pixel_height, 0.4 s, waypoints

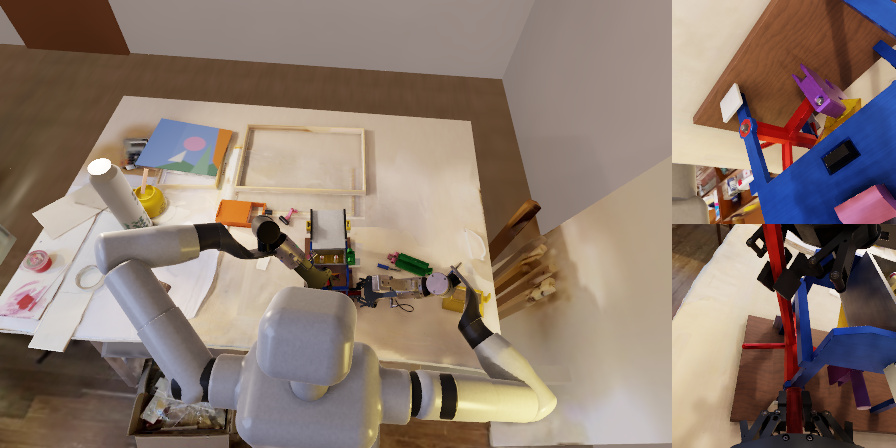R 82 1092 514, -87 48 13, -2 -30 95, 14. L 10 1016 476, 62 71 -32, 69 -30 66, 11. Camera 1152, 2 82 57, 100 -3 0

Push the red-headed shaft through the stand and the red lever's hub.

R354292061469499499486 L330294136500500500489
